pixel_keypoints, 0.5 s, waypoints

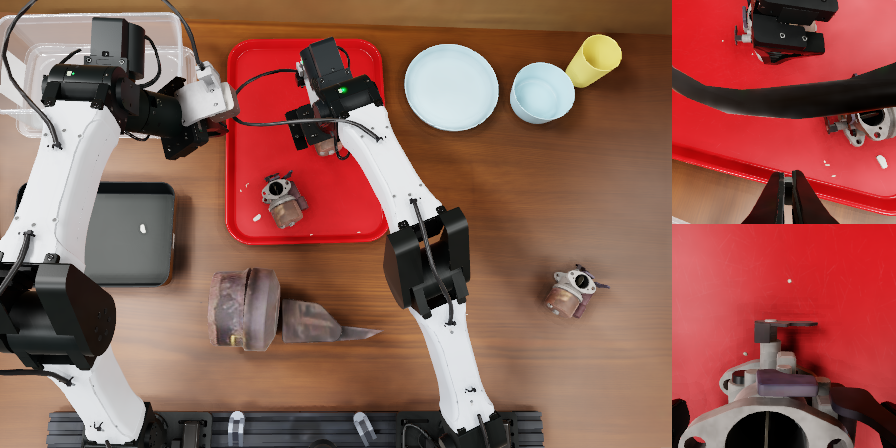R -22 -186 904, -16 -8 98, 93 -35 12, 92. L -182 -148 758, 55 1 83, 28 94 -19, 6. Camera 877, 5 -22 -97

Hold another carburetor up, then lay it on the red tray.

R509330400465362413529330415 L337328596397360585394344583
